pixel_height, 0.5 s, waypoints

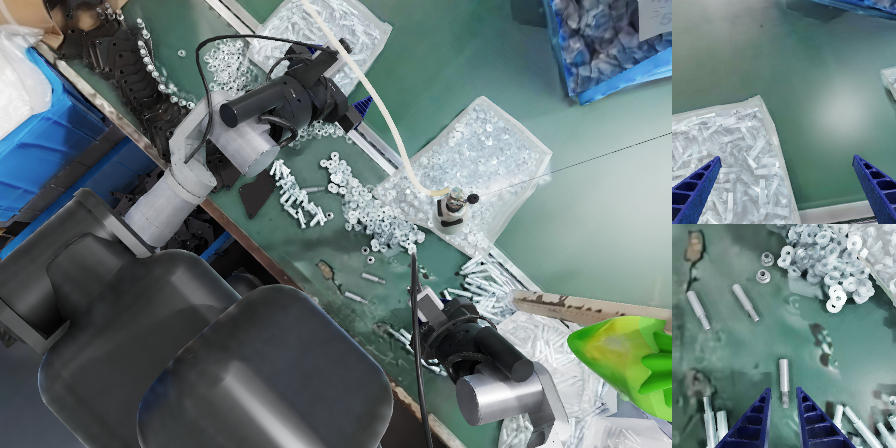R 140 1125 -57, -35 84 42, 77 0 64, 21. L 15 1058 339, 64 58 51, 62 1 -78, 103. Camera 1171, -1 100 7, 100 1 0

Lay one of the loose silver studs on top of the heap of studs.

R418299012500499500498
